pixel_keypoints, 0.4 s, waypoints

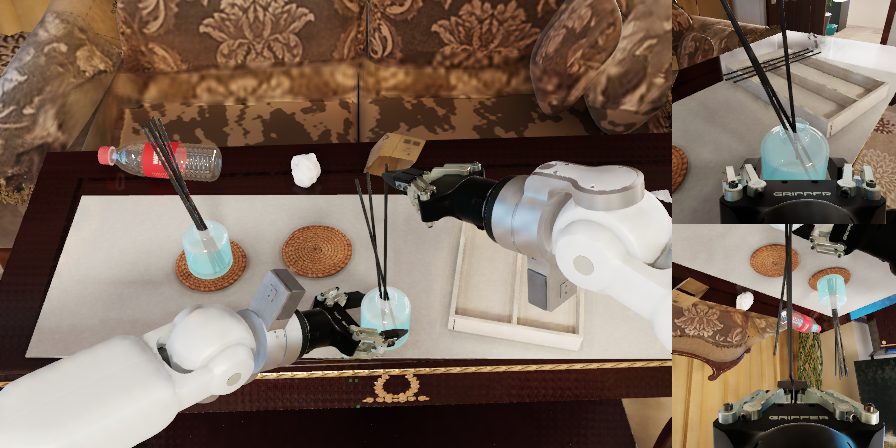R 62 -56 886, -60 -23 76, -77 42 -48, 2. L 72 127 1052, 72 -4 69, 58 58 -57, 68. Camera 886, -2 -69 -72

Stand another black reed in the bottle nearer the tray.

R627482518560446515549455518 L489655501568667504534612499
